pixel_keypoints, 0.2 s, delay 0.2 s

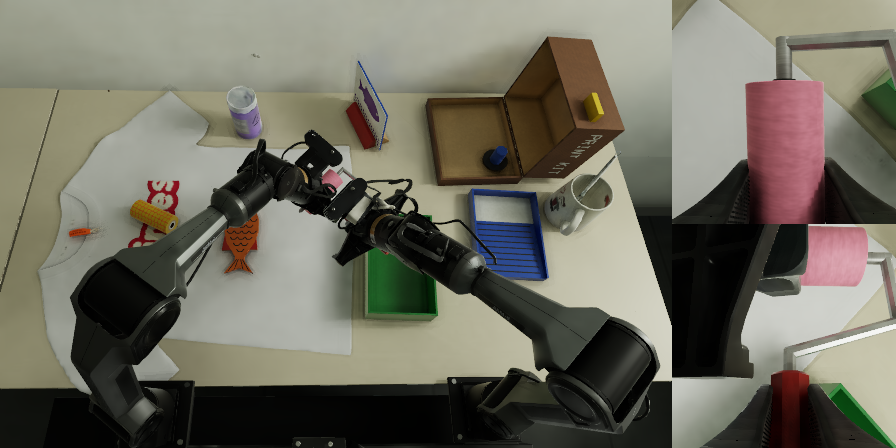R 37 -4 793, -31 -12 94, 69 -71 14, 20. L -36 -60 834, 27 6 96, 72 65 -24, 37. Camera 874, 3 -39 -92

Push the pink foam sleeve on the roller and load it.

R545510500514504501523490498 L459441500488466502474447498
